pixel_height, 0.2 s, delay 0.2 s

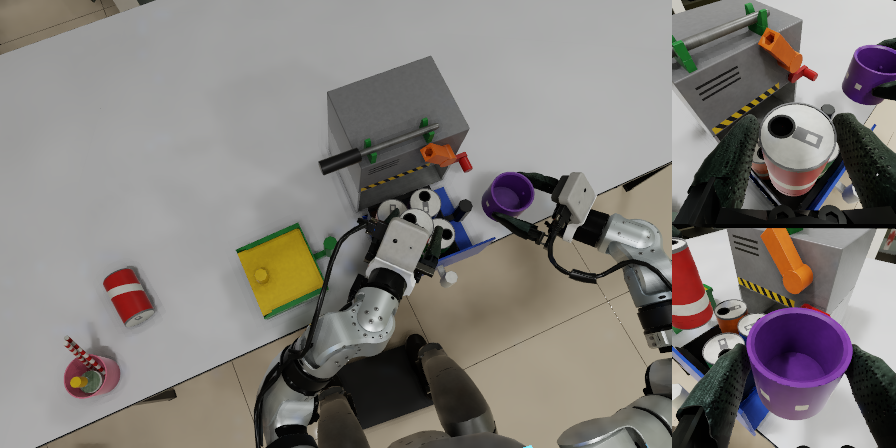R 264 704 259, -81 31 49, 52 0 86, 64. L 111 664 201, 39 41 83, 91 -1 -42, 52. Camera 869, 0 96 29, 100 0 0

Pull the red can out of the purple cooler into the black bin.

R510197165500500500459 L416231177500493502459
